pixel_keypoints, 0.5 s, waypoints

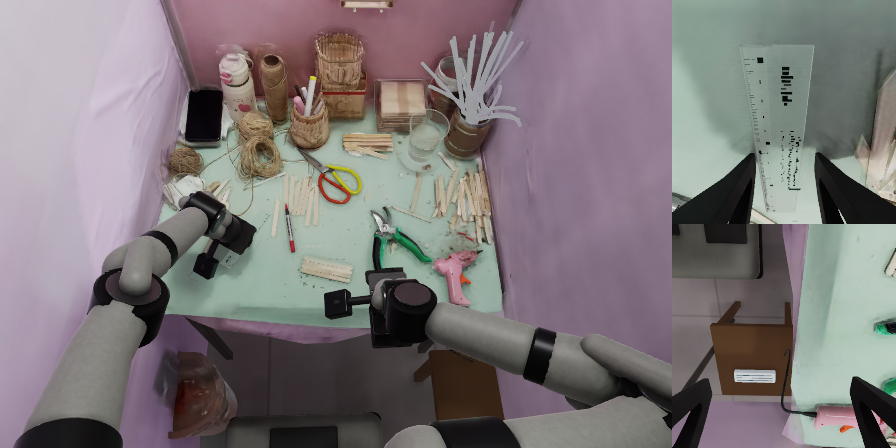R 88 170 862, -3 46 89, -6 -89 46, 89. L -214 33 1074, 13 24 96, -87 -45 23, 37. Camera 994, 2 -45 -89

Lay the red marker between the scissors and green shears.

L385502499392511500415530499
